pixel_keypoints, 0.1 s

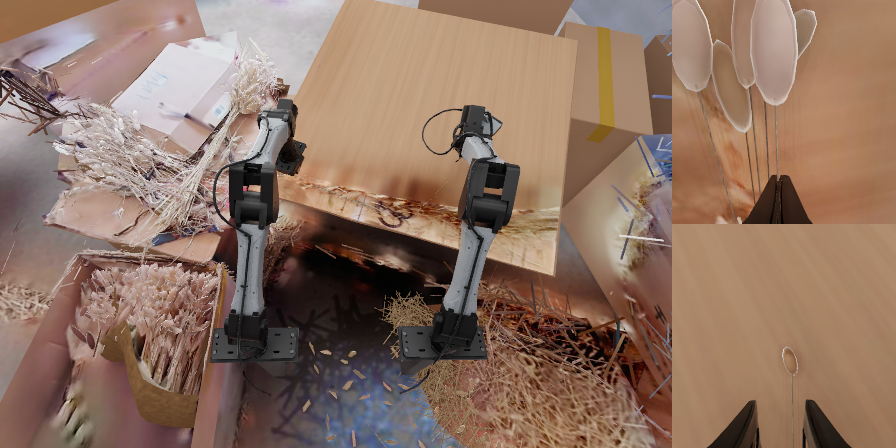R 435 -238 1169, 47 -12 88, 72 63 -30, 24. L -125 -164 1143, 11 37 92, 42 -86 30, 1. Camera 1455, 1 -47 -88

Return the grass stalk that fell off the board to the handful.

R632383500631380501645394499 L450390502460420501458425503
